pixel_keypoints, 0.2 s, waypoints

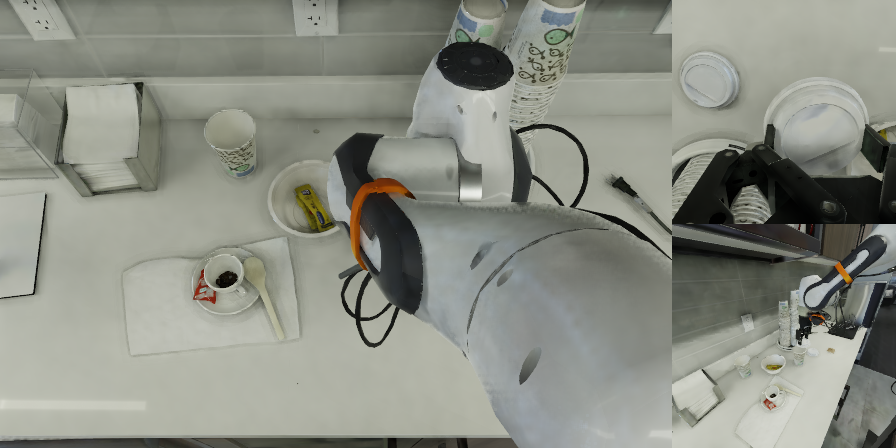R 116 2 809, -2 43 90, -100 1 -2, 74. Camera 893, -1 -45 -89

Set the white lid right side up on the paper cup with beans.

R583420529591485523556485526
